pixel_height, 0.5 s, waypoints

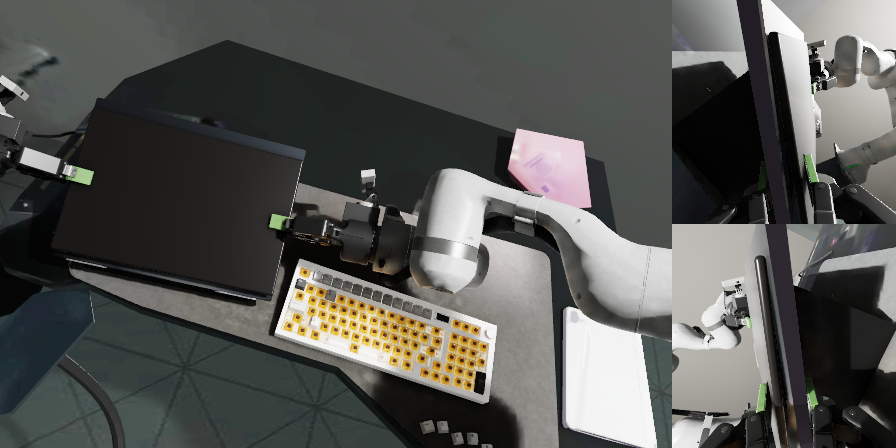R 91 752 497, -96 19 21, 26 87 41, 35. L -224 754 535, 98 19 -3, 15 -87 -46, 34. Camera 864, 21 81 55, 97 -25 0

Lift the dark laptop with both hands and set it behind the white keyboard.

R278224112500500500465 L086178110500499500466
